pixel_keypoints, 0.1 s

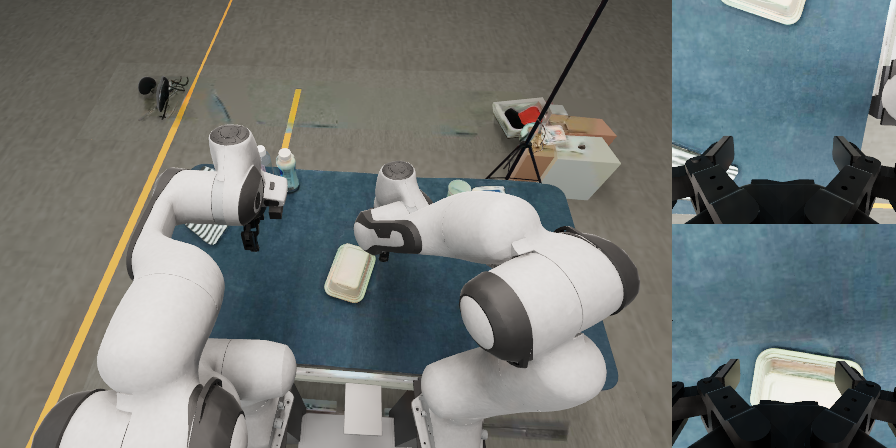R 142 63 1109, 2 55 83, -18 82 -54, 85. L -195 22 949, -2 55 83, -3 83 -55, 85. Camera 1112, 0 -54 -84

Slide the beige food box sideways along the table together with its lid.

R554500495551512496549558496
